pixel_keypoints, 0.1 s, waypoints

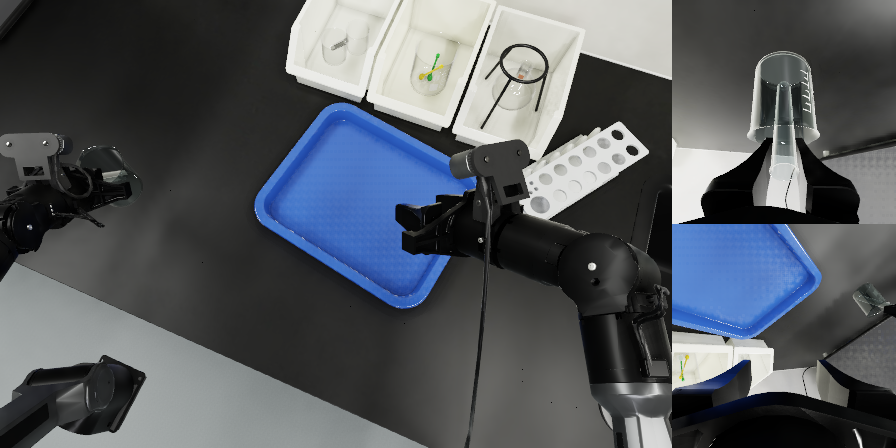R 106 -17 556, -52 -26 81, -85 20 -48, 57. L -385 -74 724, -3 -44 90, -100 5 -1, 20. Camera 766, -1 -35 -94

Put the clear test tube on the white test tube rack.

R669523498611470497564487502 L214474499245428499264427499
